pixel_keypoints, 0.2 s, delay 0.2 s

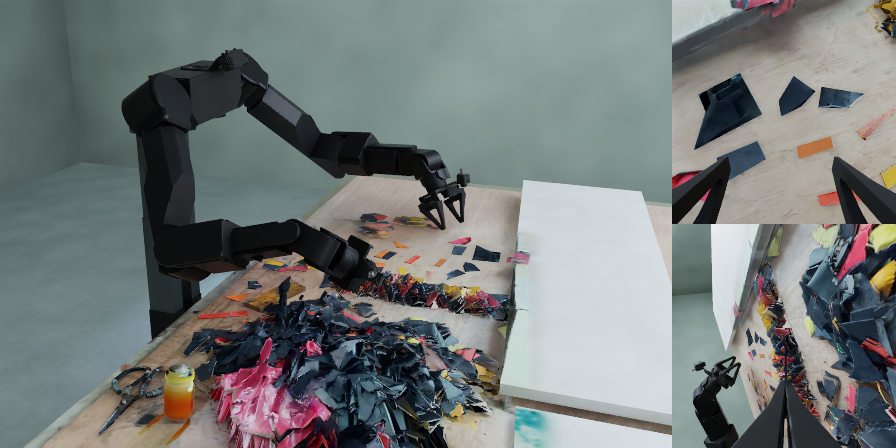R 85 107 1637, 67 35 65, -46 89 0, 1. L 302 -6 2091, 38 92 -6, -70 23 -68, 79. Camera 812, 0 -94 -34

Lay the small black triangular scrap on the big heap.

R490562465535594461531603461 L600443507608513508627497514
